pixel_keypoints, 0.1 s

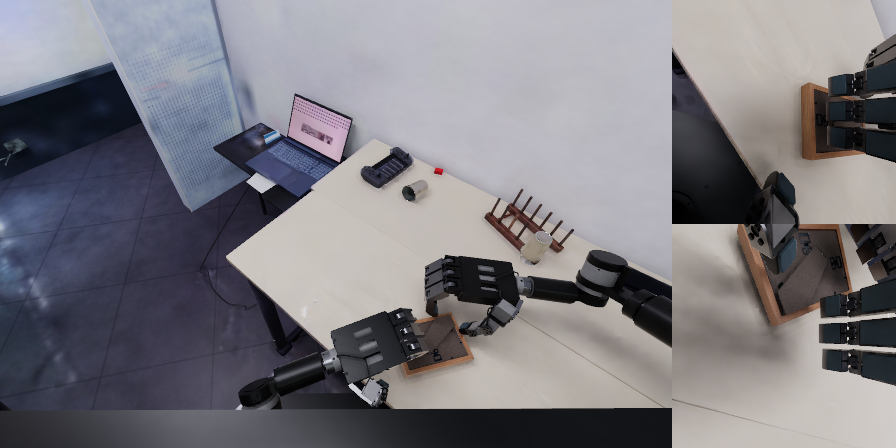R 284 232 788, -5 72 70, 68 54 -50, 58, tips -111 -59 135, -119 -124 137, -95 -144 137, -72 -164 129. L 122 324 714, 7 59 81, 53 -71 47, 71, tips -112 56 137, -127 135 138, -103 156 138, -78 174 130. Base. Camera 812, 1 -66 -76

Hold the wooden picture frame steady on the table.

R631600502602627499627656504t500500500i499499500m500499500r500500500 L558696503562692500545744505t501500500i501499500m500500500 B500500500
